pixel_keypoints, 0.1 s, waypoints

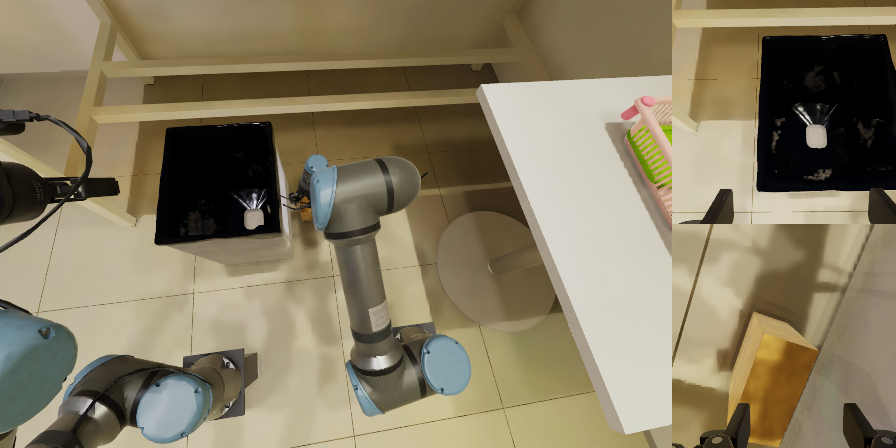R -148 -101 1189, -28 33 90, -84 36 -40, 64. L -414 -58 456, -12 -16 98, 99 -9 11, 88. Camera 512, 6 -35 -93

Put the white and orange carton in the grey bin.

R472449530480467524459469533
